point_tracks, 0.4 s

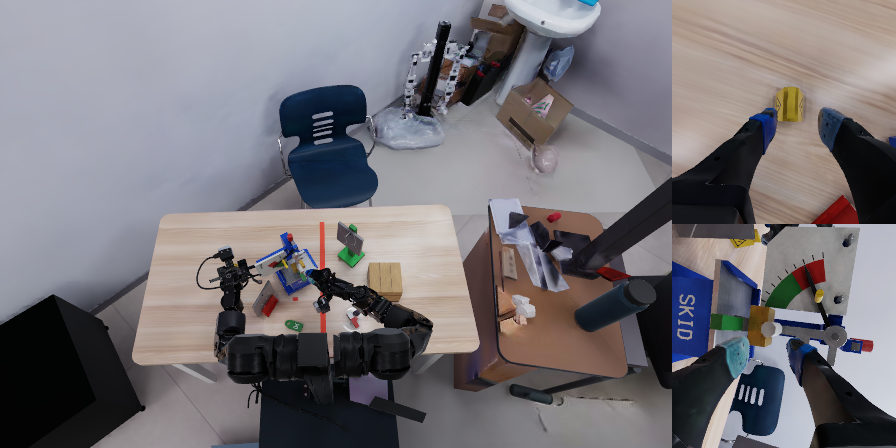R -91 170 1282, -85 -30 42, -19 -57 -80, 30. L -366 155 1393, -22 -13 97, 93 -31 17, 33. Camera 1368, 0 -50 -87
0: (339.6, 288.5, 1.231)
1: (310.5, 278.4, 1.302)
2: (306.8, 271.4, 1.262)
10: (233.4, 275.8, 1.277)
11: (241.8, 264.6, 1.398)
12: (227.5, 269.4, 1.389)

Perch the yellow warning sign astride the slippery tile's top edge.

0: (339.6, 288.5, 1.231)
1: (310.5, 278.5, 1.302)
2: (306.8, 271.4, 1.262)
10: (232.1, 275.2, 1.298)
11: (240.7, 264.2, 1.418)
12: (226.5, 268.9, 1.410)
